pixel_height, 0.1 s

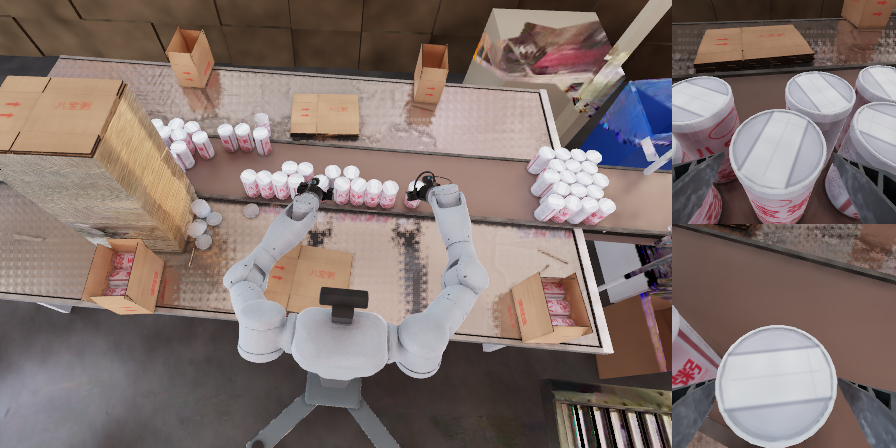R 353 1247 805, -20 75 64, 95 0 30, 82. L -49 1242 820, 19 55 81, 97 1 -23, 83. Camera 1365, 1 89 46, 100 -1 0

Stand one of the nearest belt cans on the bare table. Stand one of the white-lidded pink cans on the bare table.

R416190116500500500497 L321184116500500500496
